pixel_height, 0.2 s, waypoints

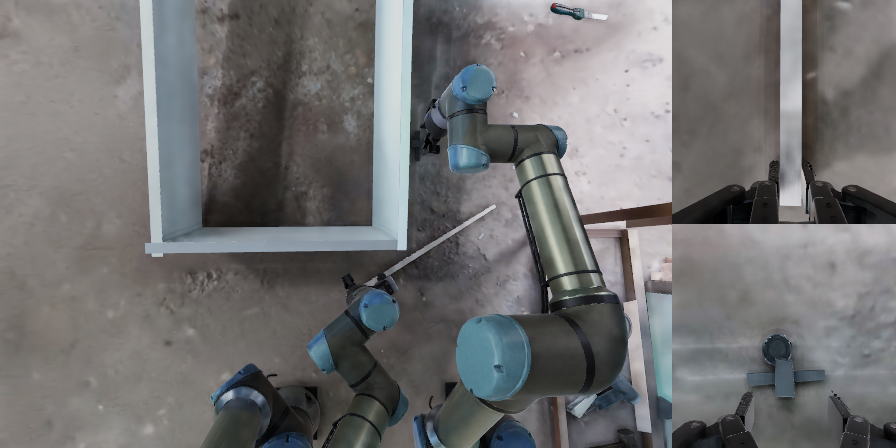R 301 919 312, 0 100 -1, -9 -1 -100, 63. L 108 976 -123, -5 100 -2, 51 0 -86, 20. Camera 993, 6 100 8, 100 -6 0

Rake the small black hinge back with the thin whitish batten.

R423139058500500500501 L353295018500500500517
